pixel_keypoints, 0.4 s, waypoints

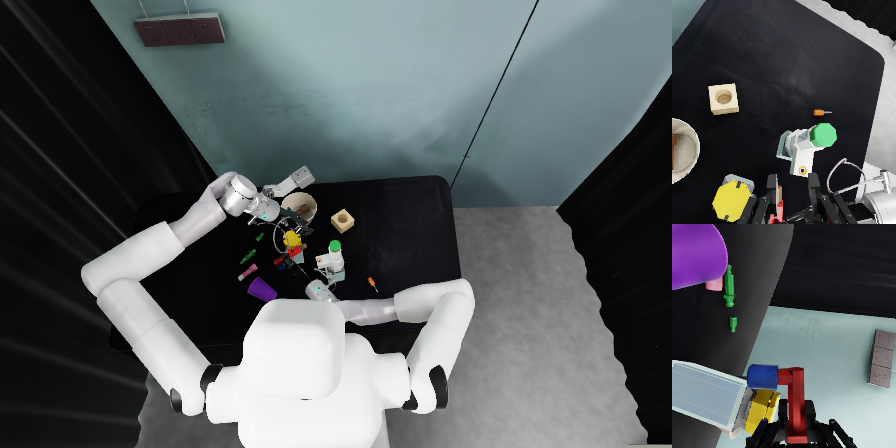R -155 106 1225, -61 -57 55, -32 -46 -83, 15. L -86 7 1134, 57 29 77, 47 66 -59, 31. Camera 1296, 1 -49 -87

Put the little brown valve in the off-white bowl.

R463542452444518462439515473 L413461513447491511442478508
